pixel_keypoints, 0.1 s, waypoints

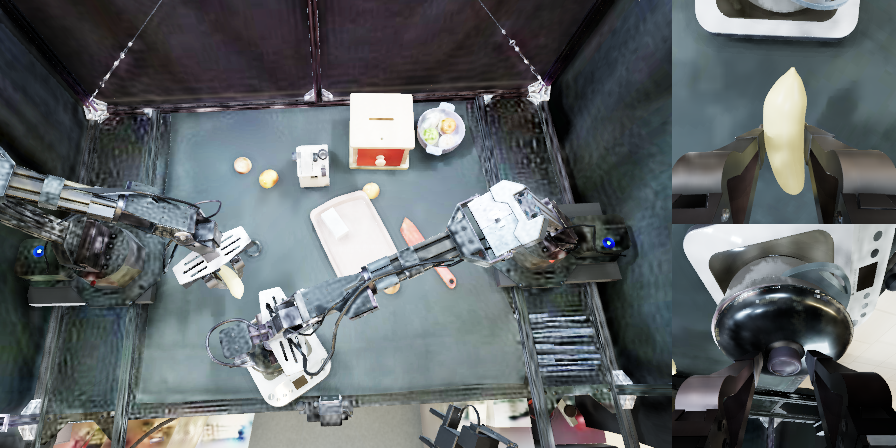R -124 226 806, -41 48 78, 36 87 -34, 35. L -217 115 879, 13 51 85, -82 54 -20, 21. Camera 951, 0 -36 -93

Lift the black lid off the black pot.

R458658483433674477439699487 L374543500390588501403575498
